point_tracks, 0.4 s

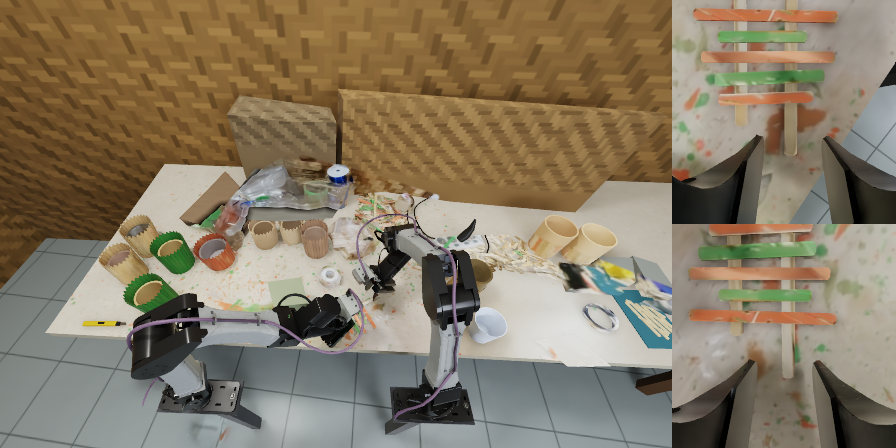R 114 224 911, -57 74 34, -50 -65 57, 38. L 13 307 840, 63 16 76, 50 67 -55, 41. Camera 903, 1 -65 -76
0: (395.2, 267.7, 0.869)
1: (376.5, 300.5, 0.894)
2: (366.1, 286.2, 0.927)
10: (312.7, 332.0, 0.749)
11: (345.8, 335.8, 0.824)
12: (335.4, 318.1, 0.857)

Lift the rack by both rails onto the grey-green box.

0: (393.6, 271.3, 0.890)
1: (375.2, 302.7, 0.918)
2: (365.1, 288.5, 0.949)
10: (312.4, 335.1, 0.765)
11: (345.1, 338.4, 0.839)
12: (334.9, 320.8, 0.873)
